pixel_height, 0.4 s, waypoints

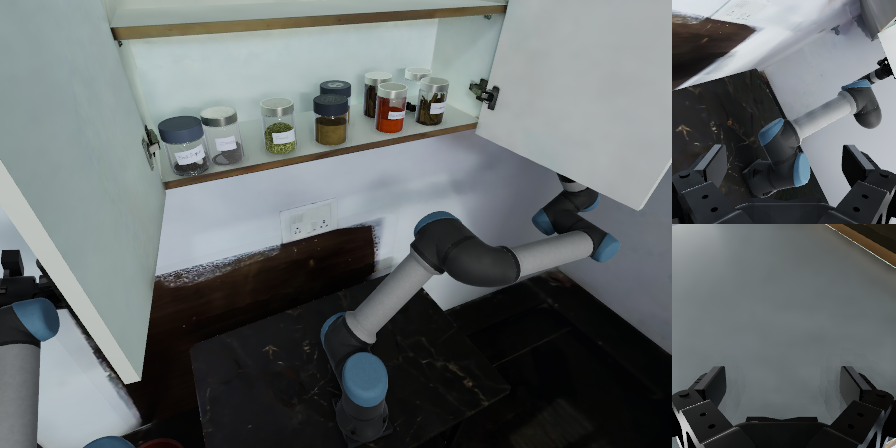R 571 373 862, -63 -77 -10, -59 39 71, 85. L -506 573 517, 81 36 47, 51 -82 -25, 85. Camera 1099, 0 61 79, 100 0 0

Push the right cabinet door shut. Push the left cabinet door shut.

R558135726500500500501 L115266607521534461500
